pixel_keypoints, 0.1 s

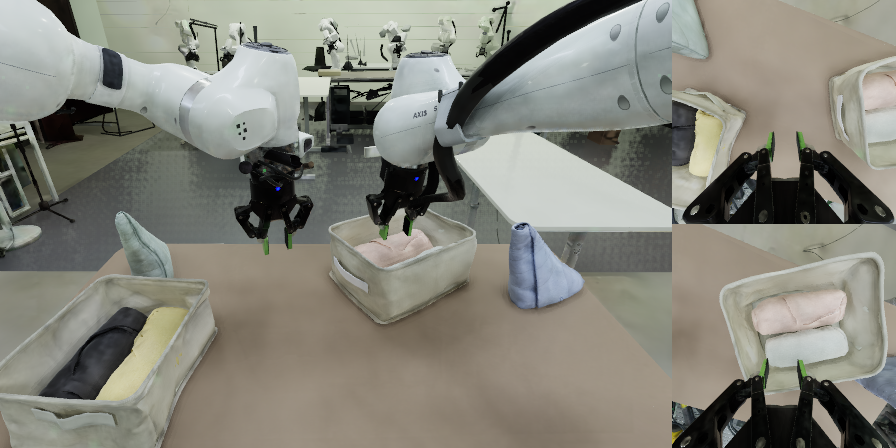R 122 13 774, -5 79 62, 94 -17 29, 49. L -113 37 711, -5 78 62, 94 -17 30, 38. Camera 556, 0 -88 -48

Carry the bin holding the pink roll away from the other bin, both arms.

R579428527556505524582496523 L456445511470519510443528510
